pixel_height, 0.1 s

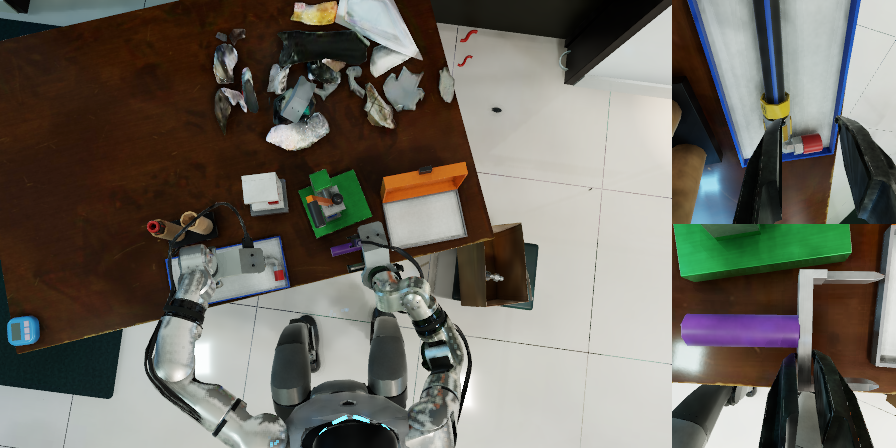R 69 1130 55, -18 85 50, 97 7 24, 8. L -249 1102 3, -1 99 -15, 19 -15 -97, 30. Camera 1189, 0 99 10, 100 0 0

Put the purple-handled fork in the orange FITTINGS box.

R374250059501501500492 L217277087500500500501
